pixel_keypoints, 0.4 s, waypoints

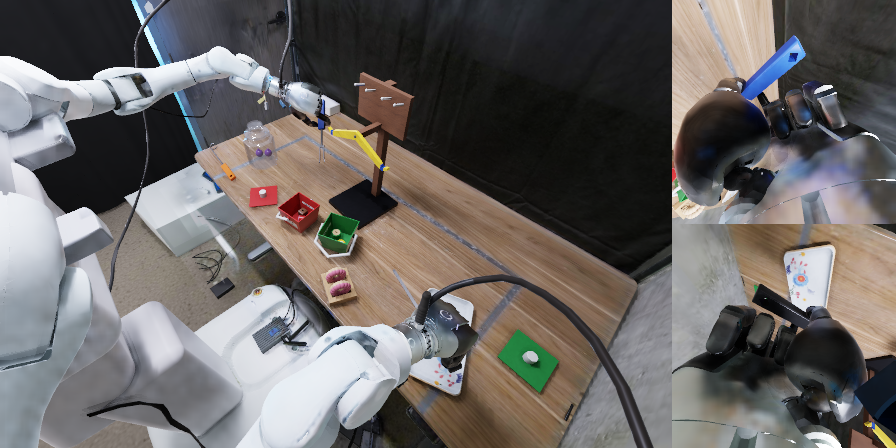R 188 212 551, 21 57 79, -92 38 -3, 22, tips -21 -145 243, -21 -179 244, -5 -142 145, 21 -138 143, 37 -147 131. L -53 -351 996, 39 20 90, 92 -5 -39, 23, tips -41 151 229, -42 185 228, -20 154 132, 0 156 130, 15 166 116. Camera 750, -1 -65 -76

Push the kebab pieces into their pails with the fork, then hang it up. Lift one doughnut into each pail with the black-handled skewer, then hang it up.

R600632500600658500591665501t500500500 L464306423493323420488324416t500500500i500501500m500500500r500500500
